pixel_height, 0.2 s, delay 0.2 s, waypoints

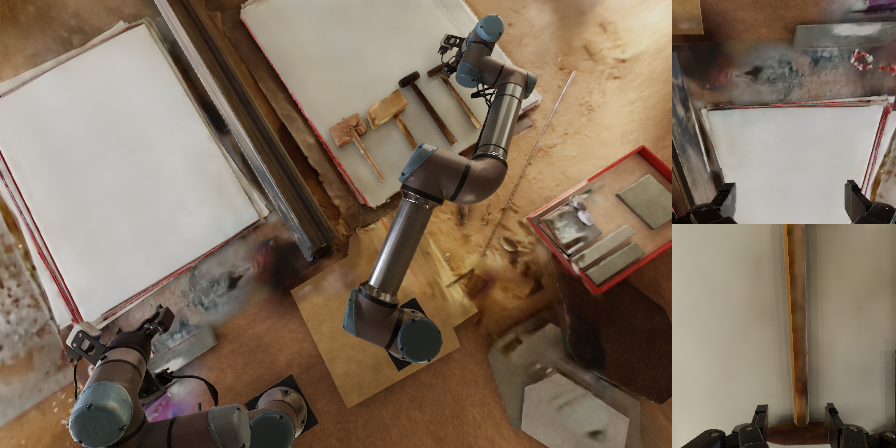R 422 1361 808, -6 99 16, -89 2 -46, 48. L -407 890 -40, -25 88 41, -86 -1 -52, 87. Camera 1408, 0 98 18, 100 0 0

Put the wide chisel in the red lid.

R457074047500499500501 L141320518500500500501
